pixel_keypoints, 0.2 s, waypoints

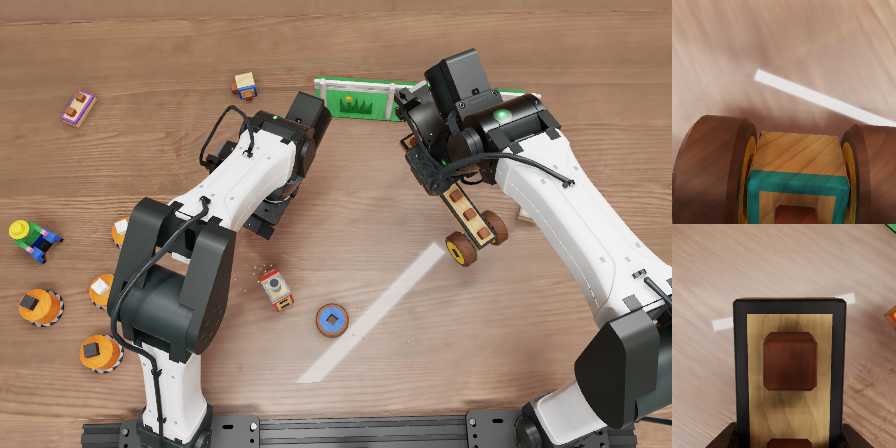R 133 -89 811, -16 1 99, 83 -55 14, 31. L -116 -36 922, -27 23 94, 43 -84 33, 93. Camera 903, 0 -33 -94

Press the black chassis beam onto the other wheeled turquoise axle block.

R625390500587413503598402497 L439437515442431513410512514
